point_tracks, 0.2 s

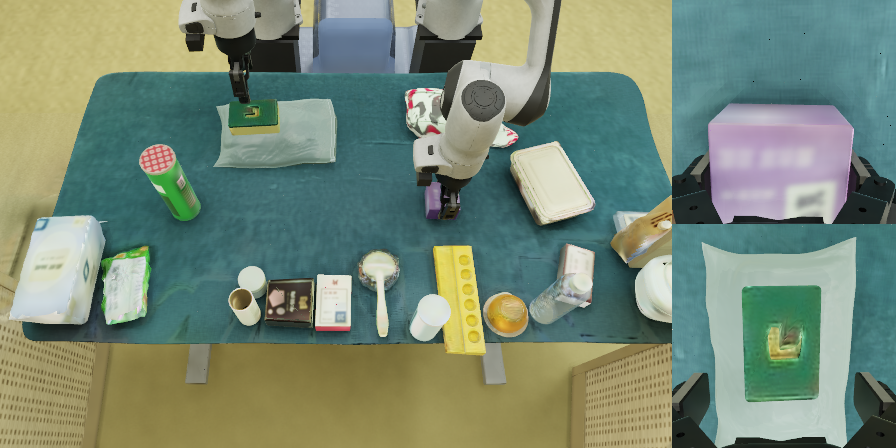R -186 -292 988, 0 44 90, -4 -90 44, 85. L 234 -53 1051, 0 44 90, 2 -90 44, 67. Camera 943, 0 -45 -89
0: (235.3, 37.1, 0.880)
1: (244.8, 102.9, 0.965)
2: (247.1, 64.0, 1.011)
10: (454.3, 170.1, 0.943)
11: (440.7, 182.8, 1.070)
12: (443.7, 217.3, 1.031)

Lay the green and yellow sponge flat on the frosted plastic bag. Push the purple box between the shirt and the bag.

0: (235.3, 37.1, 0.880)
1: (244.9, 102.9, 0.964)
2: (247.2, 63.9, 1.010)
10: (453.4, 159.5, 0.919)
11: (440.3, 181.6, 1.037)
12: (442.0, 200.6, 1.016)
